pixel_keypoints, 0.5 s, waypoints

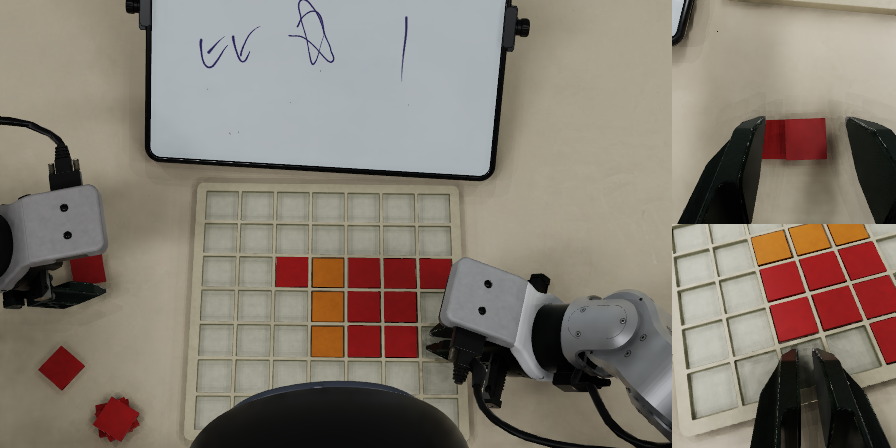R 83 92 886, -70 9 70, 26 -89 37, 8. L -196 29 894, 51 12 85, 18 95 -24, 45. Camera 864, 2 -39 -92

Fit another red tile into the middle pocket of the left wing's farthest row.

R733672501602702503609660501 L130541504246619504234496504
